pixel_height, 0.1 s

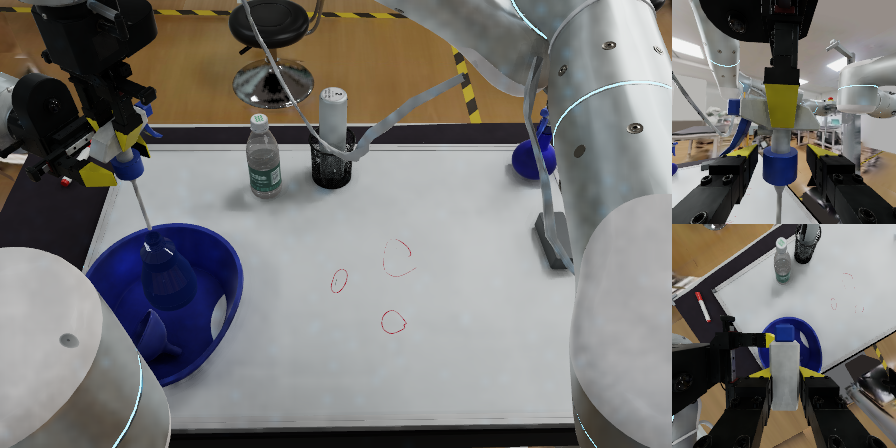R -253 453 517, -1 100 0, 86 1 -51, 26. L -257 487 514, 87 -6 -49, -49 -4 -87, 57. Camera 813, 1 76 64, 100 -2 0

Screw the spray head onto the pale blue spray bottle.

R120136360500500500474 L125158326500500500501
